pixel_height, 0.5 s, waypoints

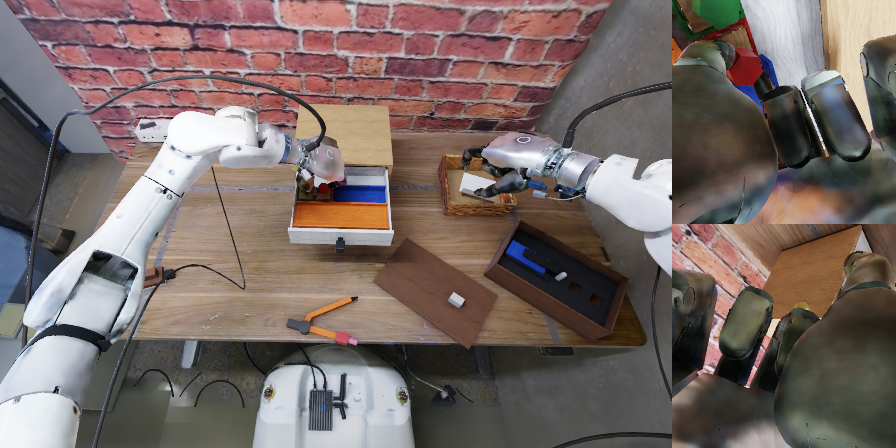R 289 531 432, -42 90 14, 31 29 -91, 43, tips 40 -135 242, 41 -190 243, 32 -140 150, 53 -143 143, 67 -149 120. L -29 626 484, -9 98 18, 87 -1 49, 20, tips -5 150 236, -5 181 234, 4 149 142, 22 154 133, 41 162 118. Camera 833, 0 85 52, 100 0 0

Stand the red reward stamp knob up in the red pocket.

R475181302500500500499t500500500i500500500 L324188208499500500517t498494502i498506502
